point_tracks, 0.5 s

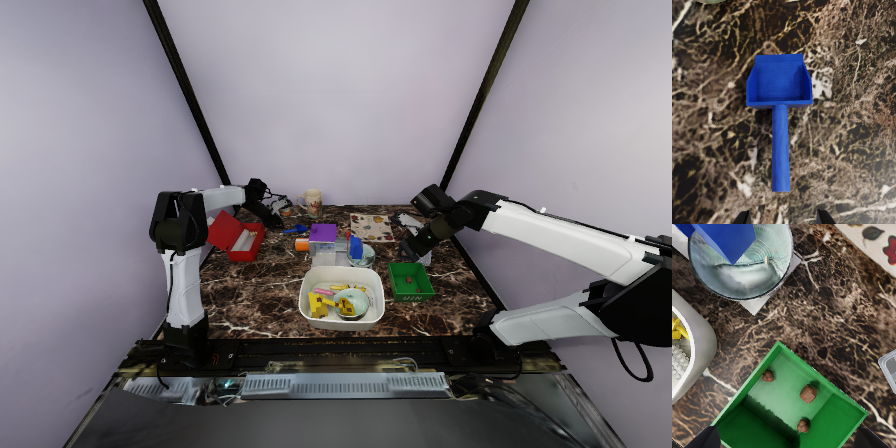R 231 84 604, -24 49 84, 78 -41 47, 72. L -252 4 854, 41 46 79, 57 54 -61, 35. Camera 643, 0 -76 -65
0: (433.2, 233.2, 0.503)
1: (399.1, 257.1, 0.582)
2: (416.4, 243.4, 0.625)
10: (261.4, 211.3, 0.759)
11: (282.8, 228.2, 0.837)
12: (278.1, 221.7, 0.870)

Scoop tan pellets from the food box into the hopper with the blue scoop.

10: (266.0, 213.7, 0.781)
11: (286.7, 229.9, 0.858)
12: (281.8, 223.6, 0.892)
